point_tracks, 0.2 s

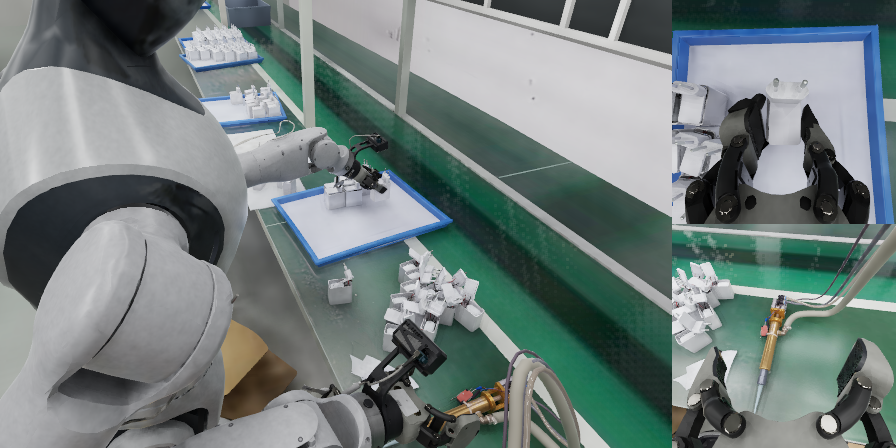R 162 248 655, 82 -3 57, 51 47 -72, 121. L 127 -111 1325, 69 34 63, 42 52 -74, 33. Camera 768, 0 -82 -57
0: (384.4, 417.2, 0.587)
1: (416.4, 361.2, 0.706)
2: (483.4, 433.2, 0.605)
10: (351.9, 169.1, 1.249)
11: (383.8, 190.4, 1.305)
12: (374.9, 182.2, 1.345)

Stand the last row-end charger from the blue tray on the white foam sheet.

10: (337.6, 169.3, 1.230)
11: (368.1, 188.1, 1.299)
12: (361.5, 182.8, 1.324)
